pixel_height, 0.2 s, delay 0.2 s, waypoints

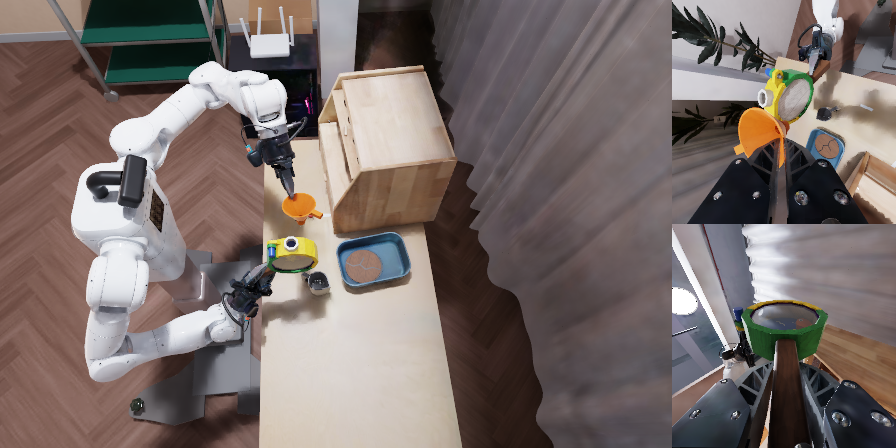R -188 1180 470, 62 -62 48, 68 73 7, 24. L -110 982 603, 24 70 -67, -35 71 61, 3. Camera 1431, 1 89 46, 100 -1 0

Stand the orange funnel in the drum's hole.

R269267251499500501476 L283206505521494504497
